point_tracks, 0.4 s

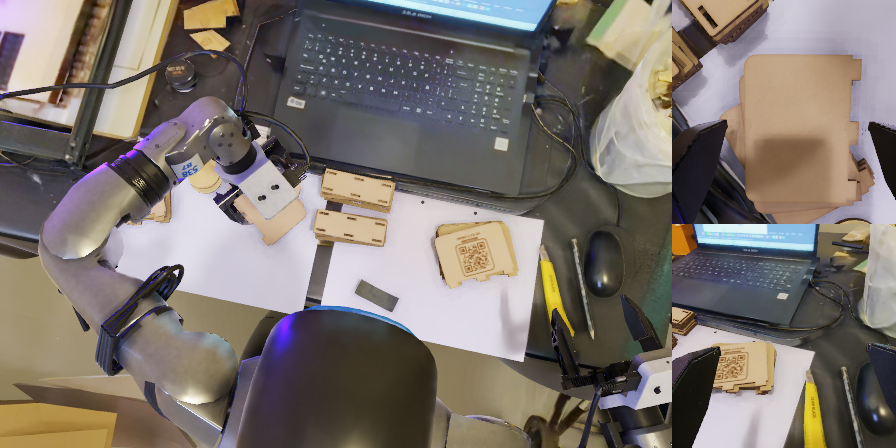R 300 102 607, -20 -89 40, 98 -17 10, 82. L -96 -33 733, 25 47 84, -76 63 -13, 81. Camera 761, 1 -16 -99
0: (636.5, 418.7, 0.558)
1: (551.5, 319.6, 0.601)
2: (632.7, 303.2, 0.612)
10: (232.7, 150.3, 0.632)
11: (240.2, 223.3, 0.727)
12: (295.9, 178.5, 0.740)

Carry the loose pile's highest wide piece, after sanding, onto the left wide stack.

0: (636.6, 418.7, 0.558)
1: (551.5, 319.6, 0.601)
2: (632.7, 303.3, 0.611)
10: (227.7, 148.5, 0.634)
11: (236.4, 221.5, 0.729)
12: (292.1, 176.4, 0.741)
